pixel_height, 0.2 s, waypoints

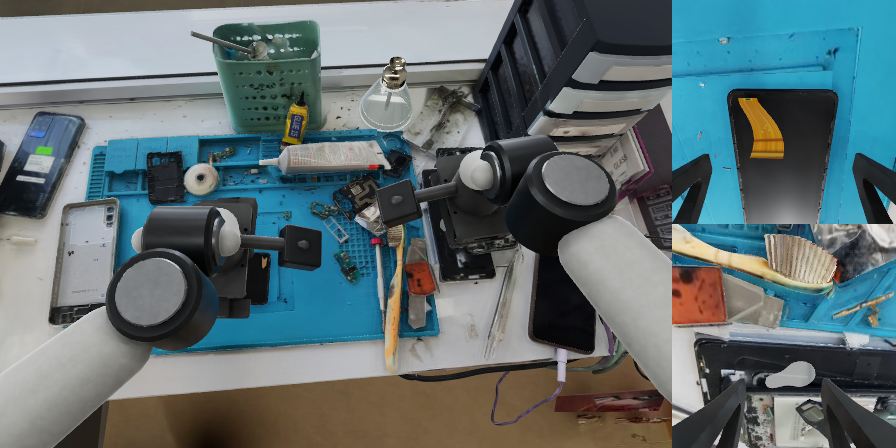R 165 530 218, 0 100 -2, -16 2 99, 48. L -114 534 156, 0 100 0, 0 0 -100, 89. Camera 568, 2 92 38, 100 -2 0

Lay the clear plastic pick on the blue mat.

R450225030501500500501 L237273024500502500499
